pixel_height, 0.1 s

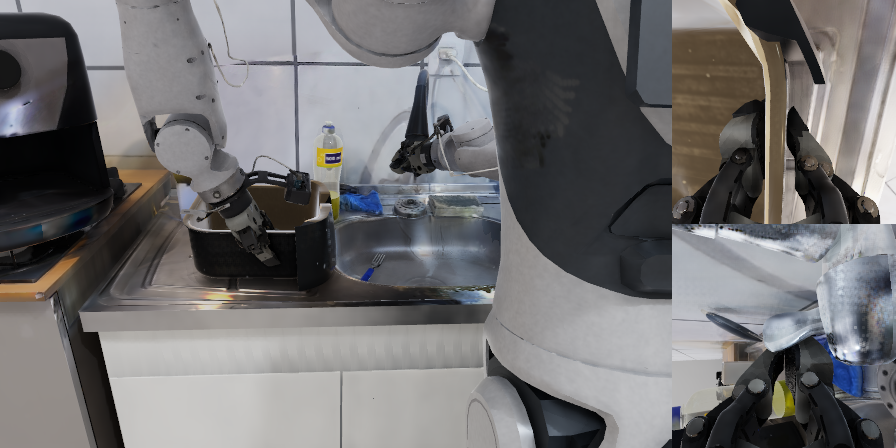R 142 321 1129, -57 31 76, 44 90 -4, 0. L -108 381 739, 43 88 19, 10 16 -98, 4. Camera 431, 0 40 92, 100 0 0

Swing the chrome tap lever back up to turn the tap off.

R396157118502499500500 L271259049499500501496
